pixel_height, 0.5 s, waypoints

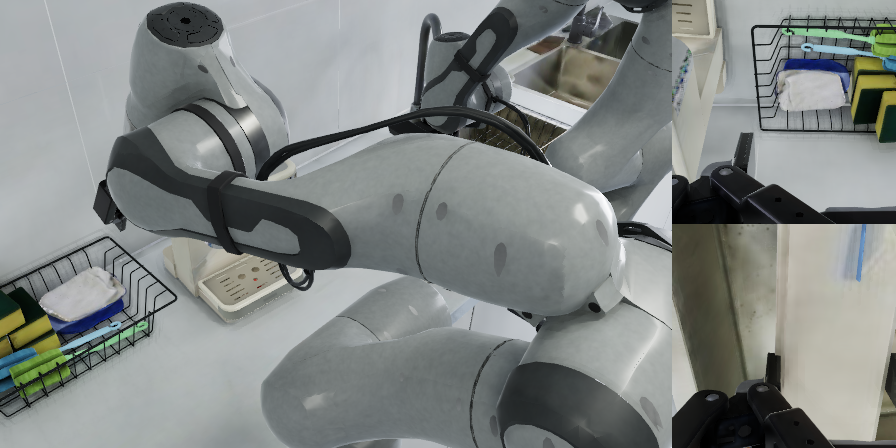R 220 824 1183, 0 100 1, -61 0 79, 58. L -245 528 702, -32 88 34, -71 1 -70, 88. Camera 914, 0 62 79, 100 -1 0

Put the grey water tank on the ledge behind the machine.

R434114266500500500481
